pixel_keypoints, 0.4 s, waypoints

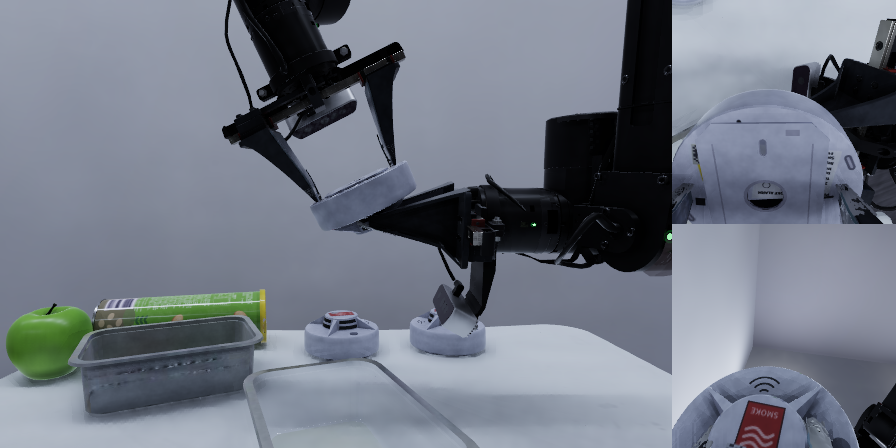R 39 -6 390, -99 -1 12, -12 16 -98, 42. L 13 -48 386, 43 90 10, 90 -43 -8, 69. Camera 183, -2 -100 -4

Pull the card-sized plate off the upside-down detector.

R678492497542487449541492555 L456238498531411503499434491
